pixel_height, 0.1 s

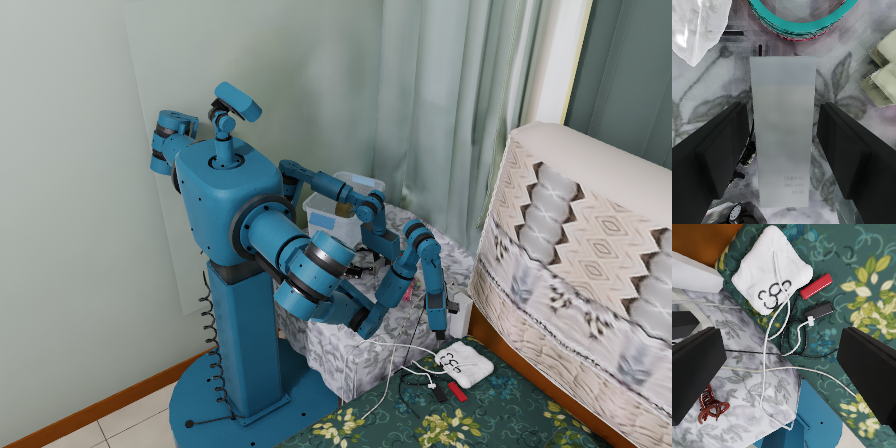R 287 1145 1185, 21 97 14, -10 16 -98, 72. L 163 1280 1630, 12 98 13, 71 1 -70, 44. Camera 1314, 0 56 83, 100 0 0

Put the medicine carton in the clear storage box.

R440324169500500500500 L383263034500500500493
